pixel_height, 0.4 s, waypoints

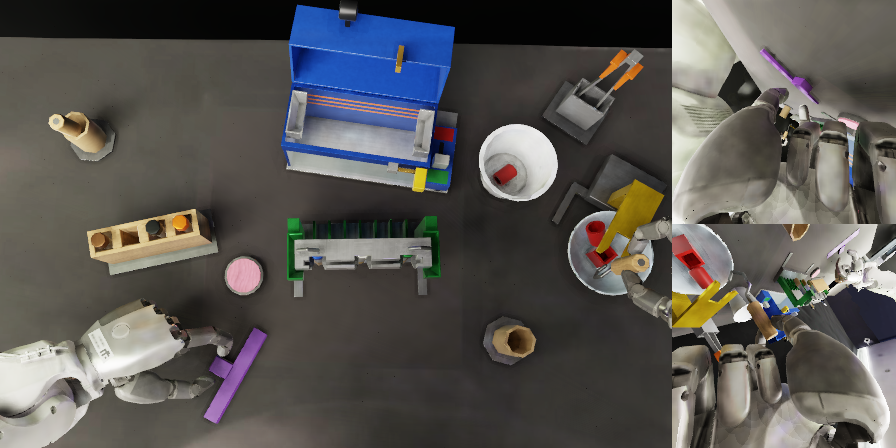R 316 689 71, -61 75 25, -35 3 -94, 17, tips -50 -75 197, -47 -98 196, -29 -70 100, -9 -76 95, 9 -85 85. L -161 828 -45, 60 76 -24, 42 -5 91, 28, tips -46 78 194, -44 113 194, -23 78 97, -4 79 90, 17 85 83. Camera 866, -1 99 16, 100 1 0

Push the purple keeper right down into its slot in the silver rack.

R632263177500500500483t500500500l500500500 L218365011500498498502t500501500i500500500m500500500r500500500
